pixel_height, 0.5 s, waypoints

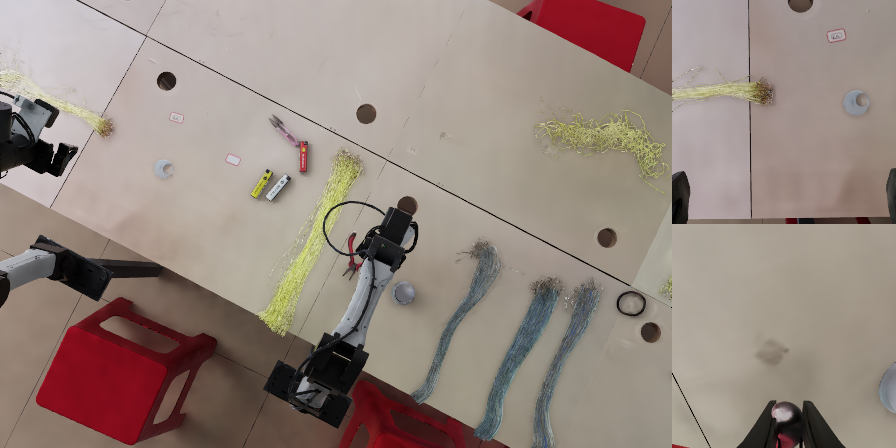R 128 1447 43, 7 100 1, 77 -5 -64, 13. L -566 1215 273, 20 89 41, 89 1 -46, 98. Camera 1523, 1 100 8, 100 -2 0

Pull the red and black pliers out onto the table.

R367270034473482525487
